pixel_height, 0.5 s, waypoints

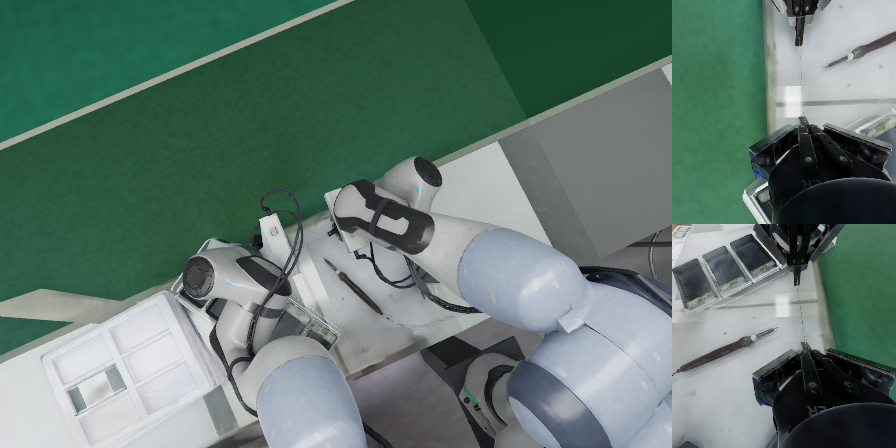R -9 1006 96, -52 82 -25, -40 2 91, 1. L -142 1000 32, 25 96 12, 41 1 -91, 1. Camera 1032, 0 99 12, 100 0 0

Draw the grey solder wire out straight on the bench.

R332233022503502500521 L277257024498498502521
